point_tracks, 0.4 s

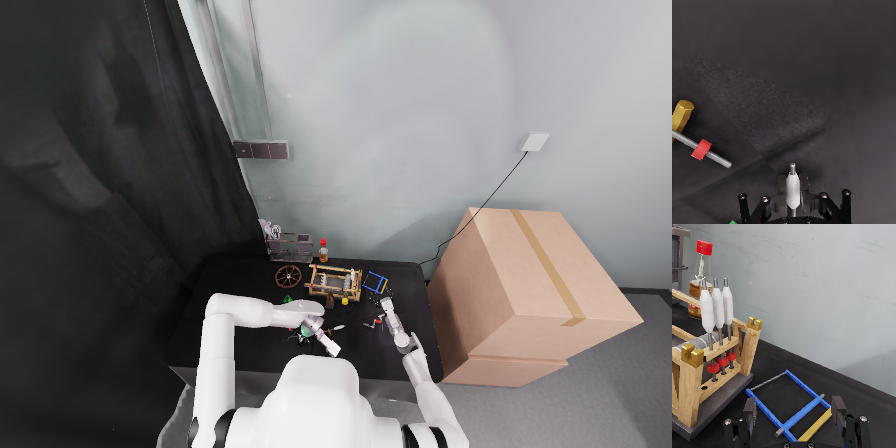R 208 325 1253, -24 -62 74, 93 -38 -1, 71. L -137 509 1165, -17 61 78, -53 61 -59, 12. Camera 1213, 3 -69 -73
0: (389.6, 314.2, 1.164)
1: (370.9, 295.7, 1.253)
2: (388.5, 288.5, 1.252)
10: (307.3, 330.6, 1.072)
11: (302.9, 341.7, 1.156)
12: (307.2, 335.4, 1.175)

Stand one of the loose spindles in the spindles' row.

0: (389.6, 314.2, 1.163)
1: (370.9, 295.7, 1.253)
2: (388.5, 288.5, 1.252)
10: (307.1, 329.1, 1.059)
11: (303.5, 339.1, 1.147)
12: (306.2, 335.2, 1.158)
